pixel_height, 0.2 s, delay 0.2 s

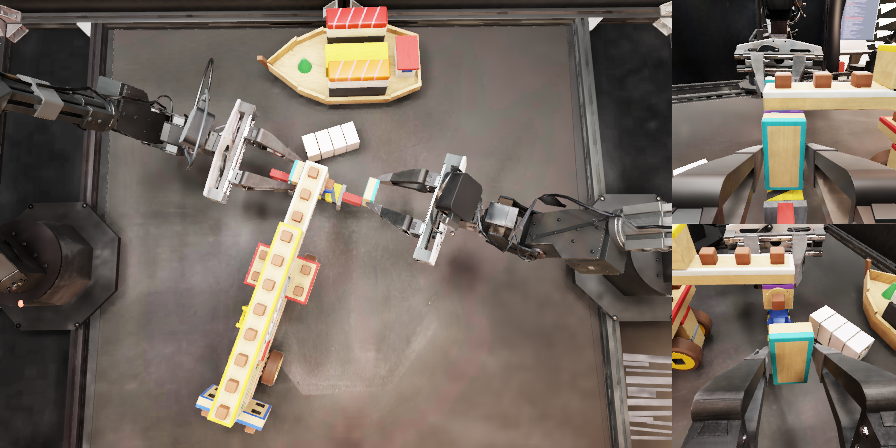R 60 586 120, -90 30 32, 32 -3 95, 30. L -65 603 155, 95 1 -33, -33 1 -95, 30. Camera 697, 0 99 13, 100 0 0

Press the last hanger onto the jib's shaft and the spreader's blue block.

R364193115499502507470 L292173094500500500470
